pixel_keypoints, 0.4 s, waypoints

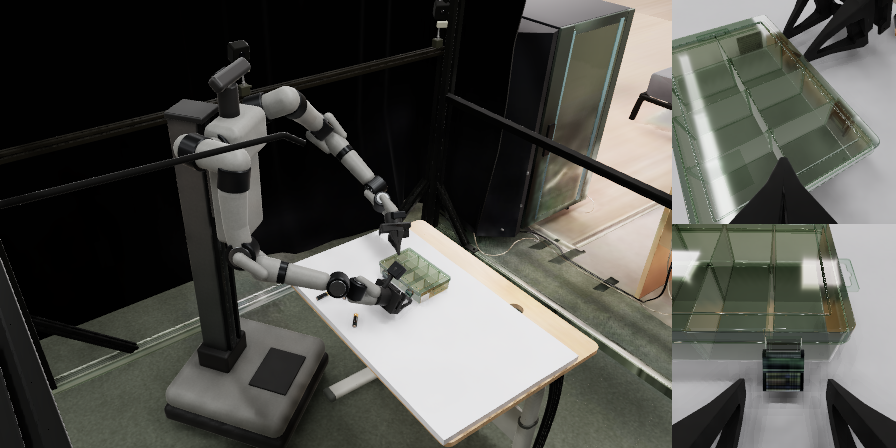R 206 224 1902, 70 12 70, 59 45 -67, 50. L 205 90 2032, 11 89 -44, -99 8 -10, 0. Camera 1282, 0 -83 -56

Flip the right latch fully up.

R543607506565601499573611511 L557493501558542501564542502
